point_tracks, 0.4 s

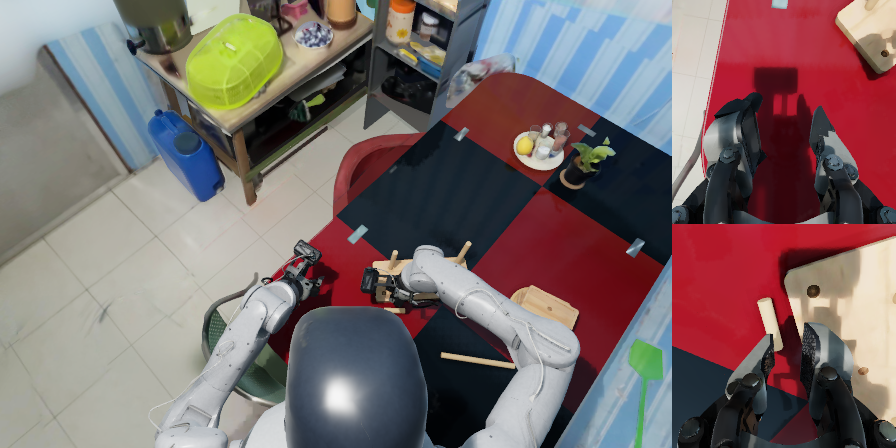R 168 212 1277, -24 42 88, 22 -86 47, 21. L -61 143 1204, 40 -21 89, 83 49 -26, 36. Camera 1300, 1 -48 -88
0: (408.5, 283.6, 1.172)
1: (391.8, 302.2, 1.267)
2: (394.0, 289.3, 1.286)
10: (293.1, 290.2, 1.097)
11: (322.4, 280.6, 1.197)
12: (306.0, 270.1, 1.211)

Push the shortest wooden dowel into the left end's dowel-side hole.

0: (392.5, 289.9, 1.170)
1: (392.9, 311.4, 1.264)
2: (392.6, 297.4, 1.285)
10: (293.0, 290.1, 1.097)
11: (322.4, 280.5, 1.196)
12: (306.0, 270.0, 1.211)
